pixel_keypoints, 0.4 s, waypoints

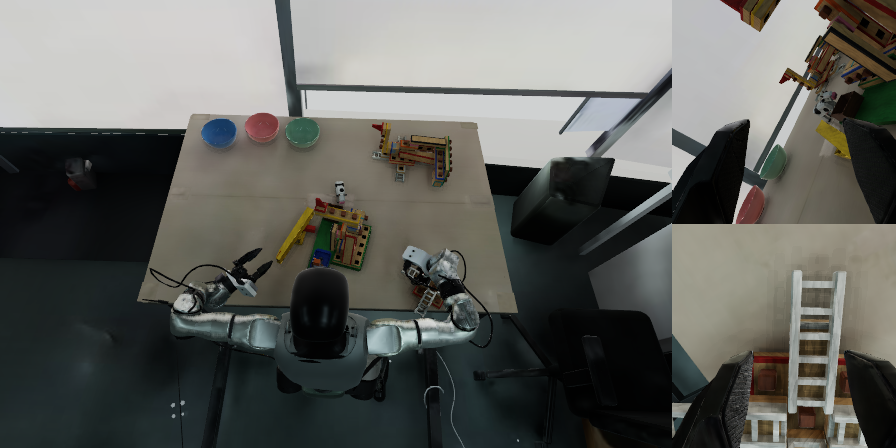R 253 162 1146, -26 35 90, 53 -73 44, 52. L -205 98 1056, 77 -61 17, 41 69 59, 53. Camera 1139, 2 -48 -88

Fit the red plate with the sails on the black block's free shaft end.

R601561501577590501589559503 L395590500437563502421537498
